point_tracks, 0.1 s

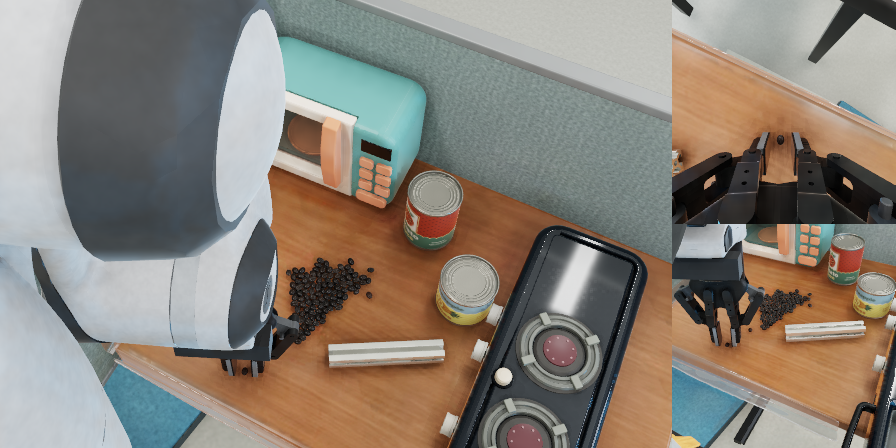R -105 156 878, -2 66 75, -100 -5 2, 20. Camera 851, 0 -53 -85
0: (234.9, 298.7, 0.788)
1: (261.0, 361.7, 0.878)
2: (226.0, 359.8, 0.879)

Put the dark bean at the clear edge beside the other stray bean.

0: (235.0, 297.0, 0.783)
1: (260.4, 360.8, 0.872)
2: (225.6, 356.9, 0.875)
